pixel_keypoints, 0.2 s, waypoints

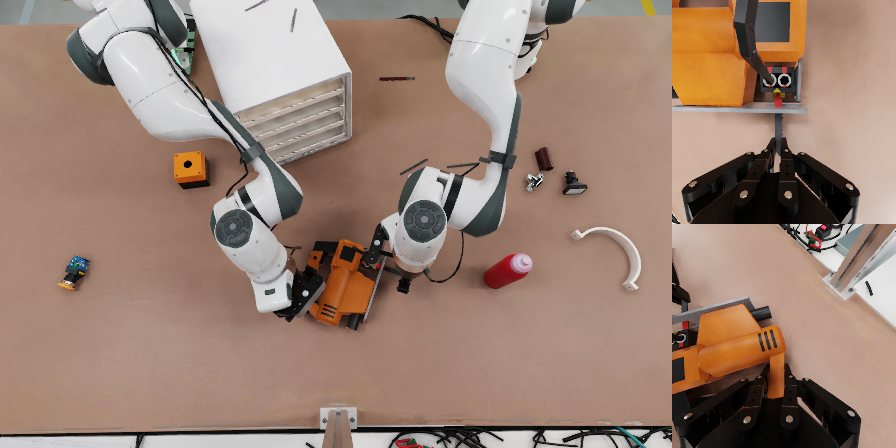R -67 191 955, 31 52 79, -60 75 -26, 25. L 174 124 985, 8 36 93, 32 -89 32, 11. Camera 1010, -1 -34 -94

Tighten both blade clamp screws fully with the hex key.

R452588500475614497469624504 L568552502565566500563577504
